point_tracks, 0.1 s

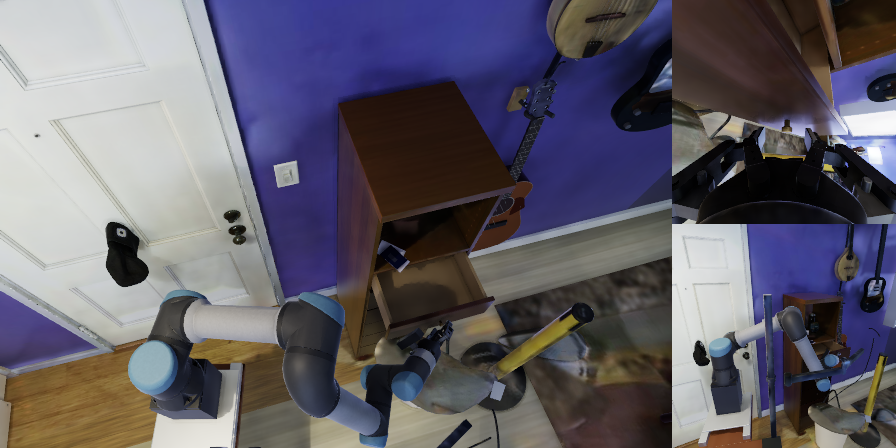R 340 338 1407, 53 -37 76, 53 -56 -64, 55. Camera 1325, 0 -51 -86
0: (427.9, 351.2, 1.316)
1: (433.8, 333.5, 1.431)
2: (449.7, 324.1, 1.383)

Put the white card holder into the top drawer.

0: (428.2, 350.9, 1.315)
1: (434.2, 333.2, 1.430)
2: (450.0, 323.8, 1.382)
